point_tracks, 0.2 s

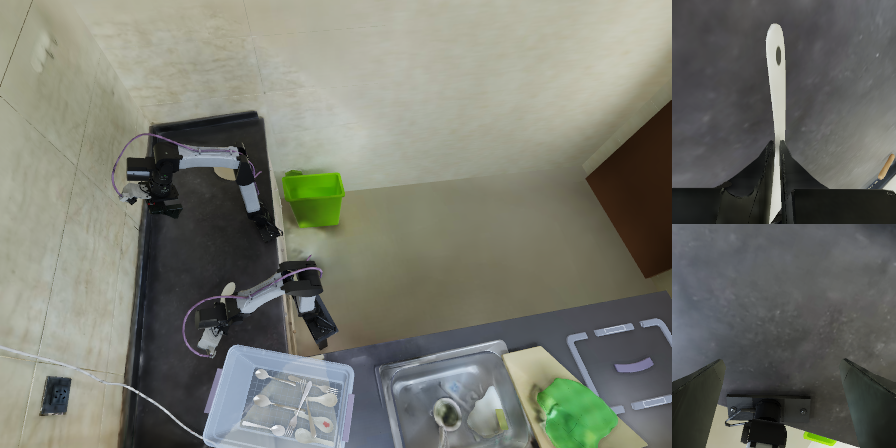R -586 -60 1235, -40 63 66, -52 -75 41, 87. L -427 320 1281, -54 31 78, -79 -49 -35, 4. Camera 1363, 0 -46 -89
0: (173.3, 182.9, 1.156)
1: (175.0, 218.4, 1.213)
2: (165.2, 196.2, 1.257)
10: (229.0, 307.6, 1.186)
11: (216.2, 310.2, 1.276)
12: (222.2, 312.8, 1.285)

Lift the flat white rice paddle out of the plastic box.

0: (173.3, 182.9, 1.156)
1: (174.9, 218.4, 1.213)
2: (165.2, 196.1, 1.257)
10: (233.3, 307.2, 1.213)
11: (221.8, 308.1, 1.307)
12: (226.5, 310.4, 1.314)
